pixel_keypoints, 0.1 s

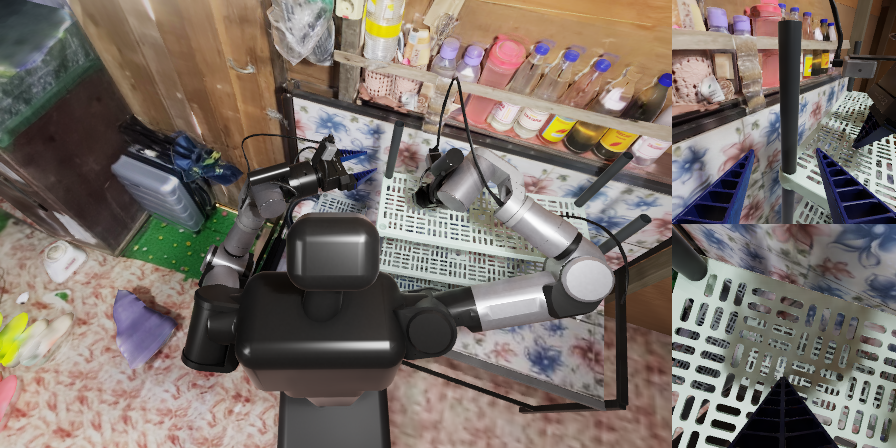R 249 -55 1000, -6 5 100, 99 -12 7, 0. L 86 -164 970, 92 -32 20, 38 79 -48, 61. Camera 1353, 0 -47 -88

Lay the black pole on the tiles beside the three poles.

R607464503588472502595471502 L492425499541420499529391496
